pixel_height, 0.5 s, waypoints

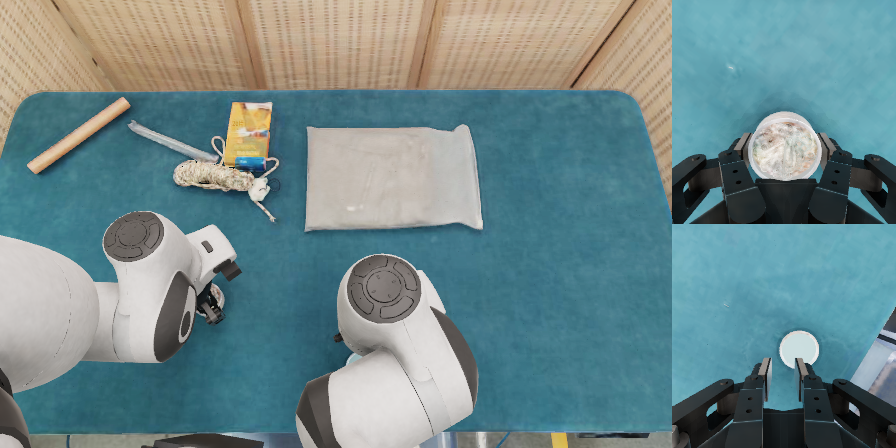R 49 750 101, 1 100 -1, 43 -2 -90, 22. L -236 837 188, 0 100 0, 62 0 -79, 56. Camera 869, 0 93 37, 100 0 0

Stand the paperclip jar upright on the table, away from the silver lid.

R355350060498485500500 L206300016500503500460
